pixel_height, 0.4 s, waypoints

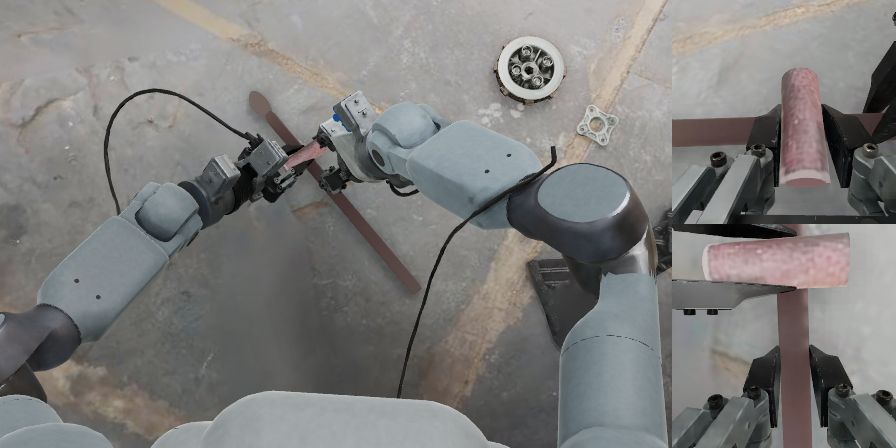R -14 1427 366, -36 93 3, 74 27 61, 20. L -51 1407 405, 64 60 48, 61 -1 -79, 26. Camera 1442, 0 98 20, 100 0 0

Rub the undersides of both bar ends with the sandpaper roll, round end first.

R328182014500500499480 L289144030499497502474
